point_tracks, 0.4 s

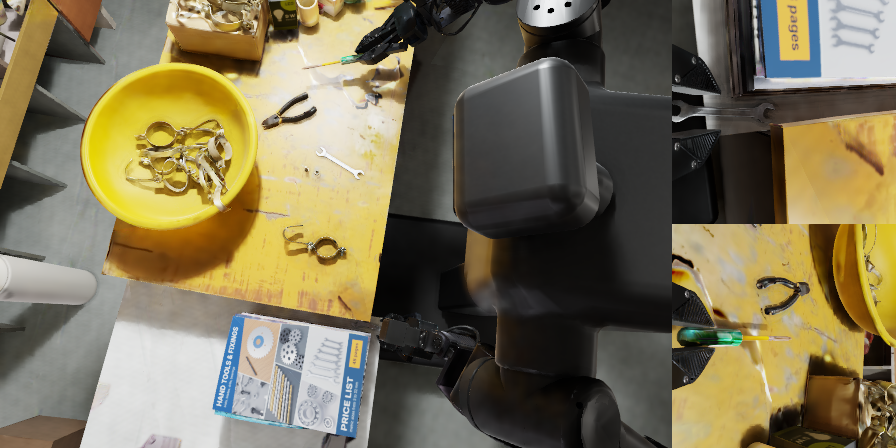R 64 -408 1084, -76 30 58, -15 -94 29, 18. L 120 259 1097, -45 7 89, 25 -95 20, 32. Camera 1047, 0 -21 -98
0: (404.6, 27.5, 1.014)
1: (363.9, 61.8, 1.078)
2: (361.2, 48.6, 1.089)
10: (414.9, 337.6, 0.990)
11: (387.5, 319.4, 1.102)
12: (382.6, 340.6, 1.092)

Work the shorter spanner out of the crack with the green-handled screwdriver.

0: (406.2, 25.8, 1.066)
1: (365.6, 55.5, 1.127)
2: (363.5, 48.6, 1.131)
10: (414.9, 337.6, 0.990)
11: (387.4, 319.4, 1.102)
12: (382.6, 340.6, 1.092)
